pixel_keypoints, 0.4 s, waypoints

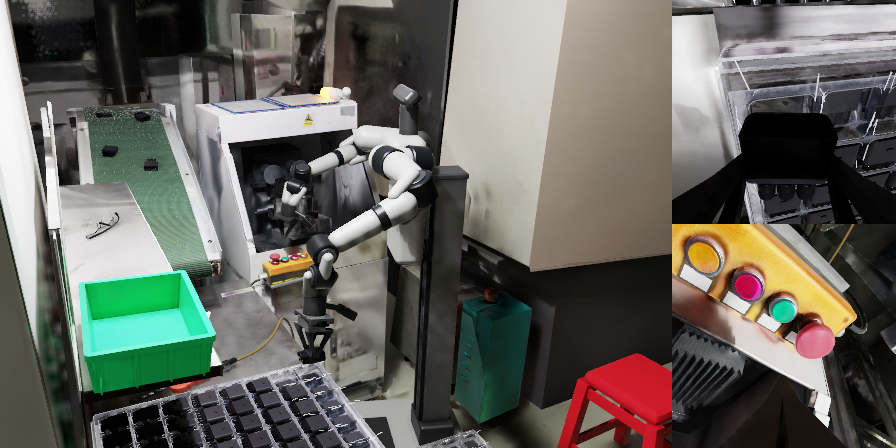R -193 43 2201, -19 89 41, -38 32 -87, 0. L -59 306 1437, -6 99 9, 42 11 -90, 49. Camera 918, 0 -94 -34

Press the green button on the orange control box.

R454474499453513508445522492 L479620498479695511474689486
